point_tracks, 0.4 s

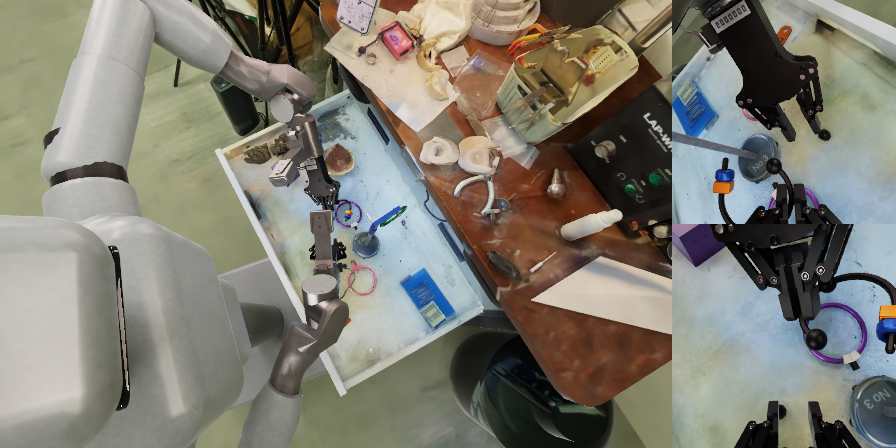R -18 48 885, 2 -37 93, 100 -3 -3, 24. L -18 -36 860, 26 87 41, -87 3 50, 5. Camera 924, 0 -25 -97
0: (326.8, 265.7, 0.774)
1: (320.3, 243.1, 0.886)
2: (337.5, 242.7, 0.885)
10: (314.7, 163.8, 0.810)
11: (324.4, 209.6, 0.866)
12: (333.1, 209.1, 0.853)

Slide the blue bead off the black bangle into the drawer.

0: (324.8, 276.1, 0.766)
1: (323.1, 240.7, 0.863)
2: (340.6, 242.4, 0.859)
10: (314.6, 163.9, 0.810)
11: (325.2, 209.6, 0.865)
12: (332.1, 209.2, 0.855)
